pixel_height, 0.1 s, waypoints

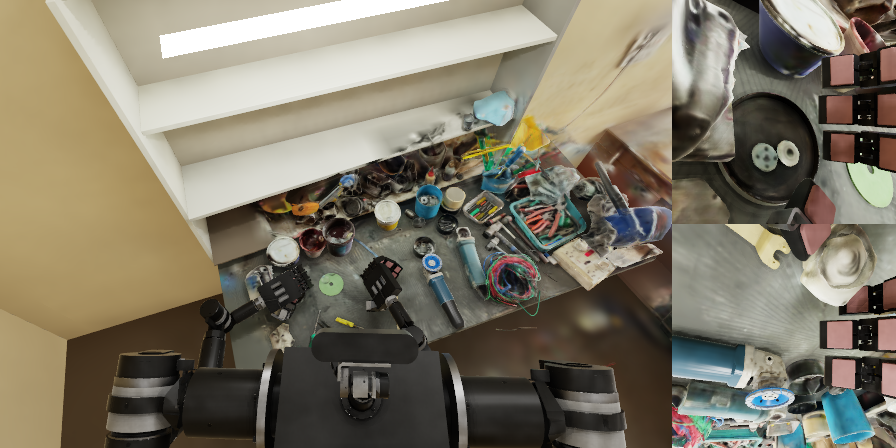R 175 1400 615, -35 91 24, 34 -12 93, 44, tips -26 91 162, -23 150 177, -37 155 138, -34 175 112. L -185 1408 595, 75 64 -16, -27 7 -96, 37, tips -21 -99 155, -31 -137 154, -38 -155 128, -37 -172 100. Camera 1467, -2 84 55, 100 2 0

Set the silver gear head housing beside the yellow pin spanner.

R381293067500518501499t498500500i500501501m500500500r500500500 L298293058500499499499t501500499i500500500m500501500r500501500
